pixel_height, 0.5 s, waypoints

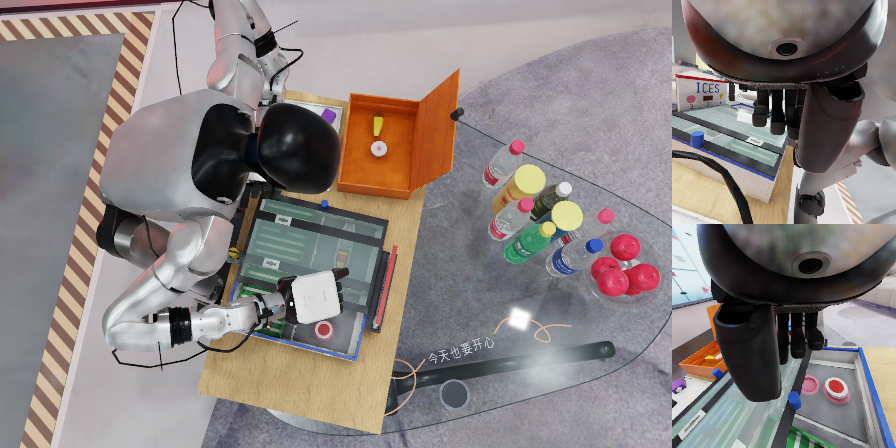R -31 1171 212, -3 91 42, 97 -7 22, 55, tips 8 74 203, -10 184 199, -14 78 131, -32 79 122, -52 87 115. L -187 1170 388, -62 76 -20, 6 30 95, 29, tips -57 -95 195, -71 -170 185, -50 -79 119, -66 -79 108, -83 -83 96. Camera 1457, 0 96 27, 100 0 0

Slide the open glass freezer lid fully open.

R314263285506492503496t500499500i500500500l500500500 L246196288500500500501t500500500i500500500m500500500
